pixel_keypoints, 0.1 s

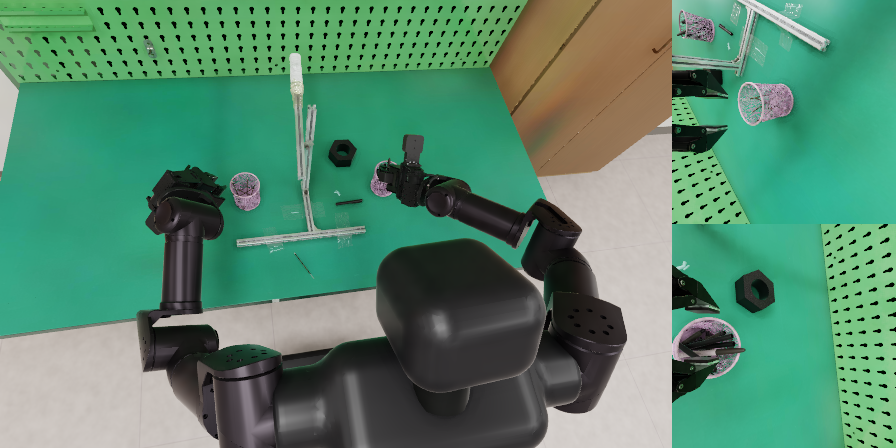R 166 -168 1208, -18 -37 91, 98 2 20, 50. L -325 -105 1060, 20 -15 97, -73 -68 5, 29. Camera 1154, 11 -42 -90

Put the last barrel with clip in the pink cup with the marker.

R561447491532438488555429493 L357446500374431500389452500
